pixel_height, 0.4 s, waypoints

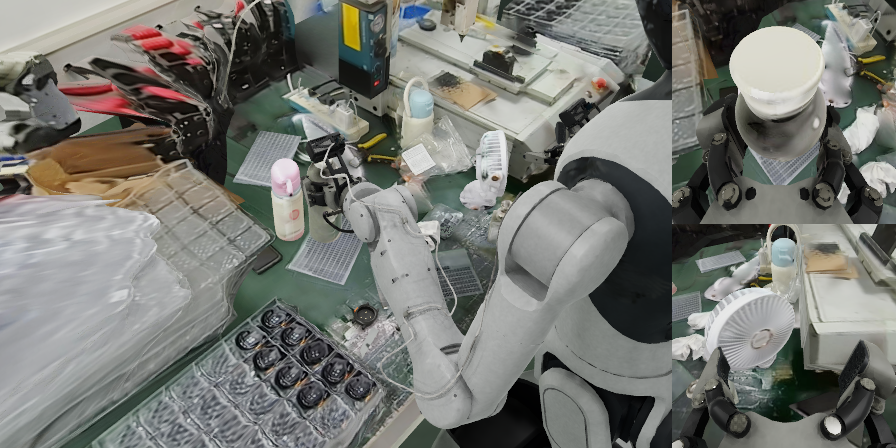R 456 879 1091, -69 25 68, 70 -1 71, 120. L -28 858 935, -44 42 80, 87 0 49, 74. Camera 1075, 0 72 69, 100 0 0

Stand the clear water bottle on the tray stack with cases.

L289231234499490500460
